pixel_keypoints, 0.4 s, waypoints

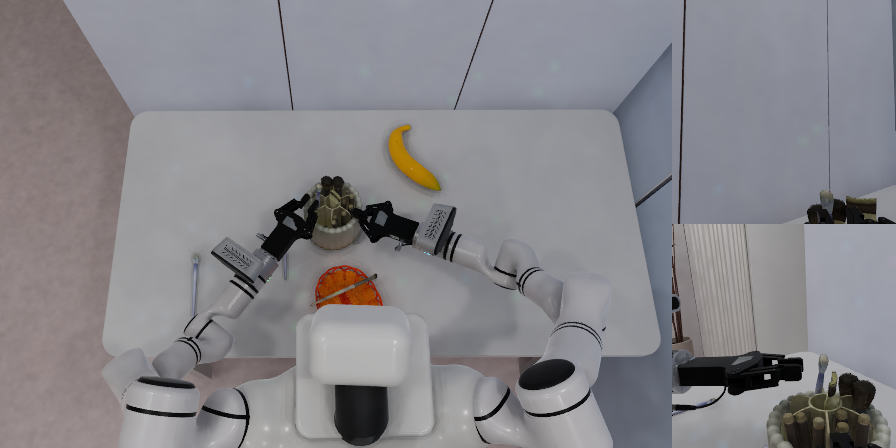R 42 -23 1229, -87 -32 38, 45 -84 32, 0. L -53 -44 1204, 58 -77 26, 81 52 -26, 18. Camera 1269, 0 -35 -94

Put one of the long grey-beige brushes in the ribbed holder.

R573512499518490500522478500 L430558456478514488466500486
